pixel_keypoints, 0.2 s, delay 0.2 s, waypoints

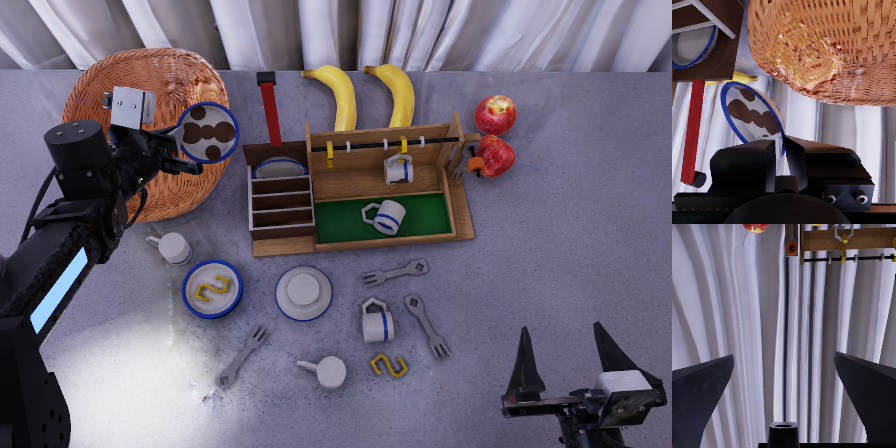R 263 129 571, -7 -89 46, -100 4 -7, 84. L -239 -137 739, 31 -58 75, -95 -23 21, 4. Camera 804, 1 -40 -92

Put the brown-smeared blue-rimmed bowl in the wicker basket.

L282407526321371542331365541
